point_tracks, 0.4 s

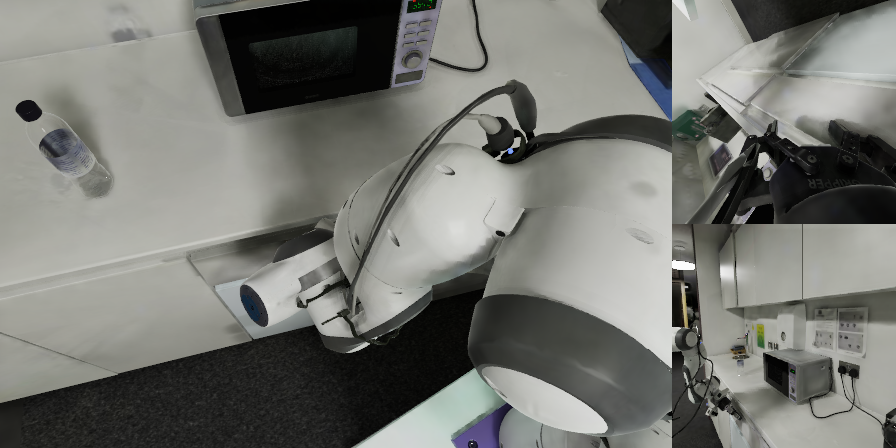R 78 18 883, 59 -30 75, -76 11 64, 88. Camera 1118, -1 -46 -89
0: (339.7, 253.2, 0.794)
1: (396.2, 229.9, 0.849)
2: (353.4, 235.1, 0.918)

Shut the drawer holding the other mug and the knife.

0: (340.1, 252.3, 0.785)
1: (396.4, 228.7, 0.842)
2: (353.3, 236.2, 0.911)
